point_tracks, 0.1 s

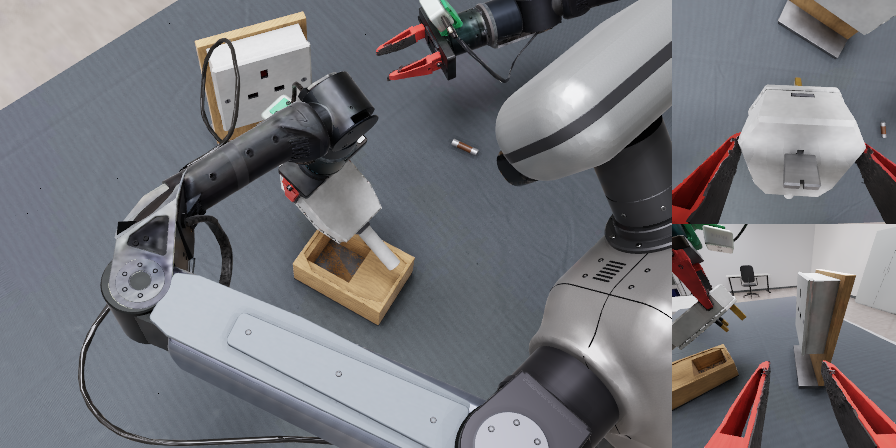R 77 -235 1220, -93 36 -4, -33 -82 47, 41. L -24 -67 1107, -12 21 97, 70 -68 23, 87. Camera 1132, 0 -49 -87
0: (464.7, 34.7, 1.225)
1: (396.2, 78.8, 1.205)
2: (380.9, 48.0, 1.234)
10: (328.1, 146.1, 0.991)
11: (346.3, 146.9, 1.120)
12: (289.6, 200.3, 1.095)

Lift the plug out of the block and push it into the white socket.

0: (464.8, 34.9, 1.225)
1: (396.3, 78.9, 1.205)
2: (380.9, 48.1, 1.234)
10: (327.5, 143.3, 0.984)
11: (329.0, 142.1, 1.108)
12: (291.0, 173.2, 1.095)
